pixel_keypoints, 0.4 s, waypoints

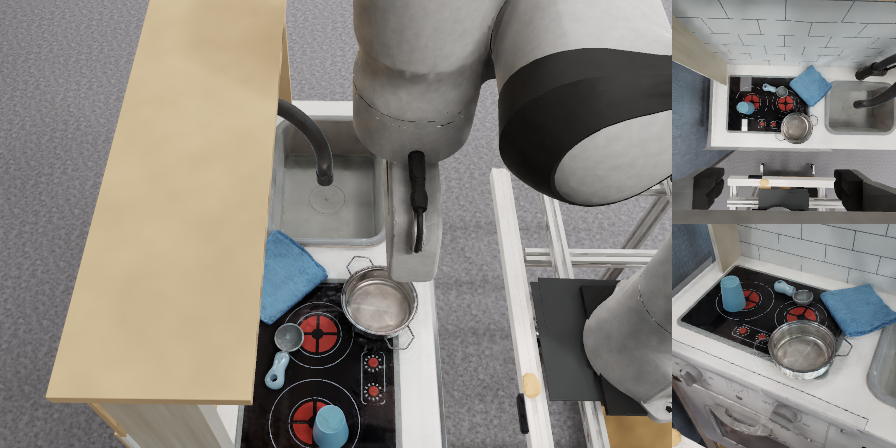R 59 -17 578, 2 55 84, 1 -84 55, 78. Camera 783, 0 -55 -84

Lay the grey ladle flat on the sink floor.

R568383562549569563556436551
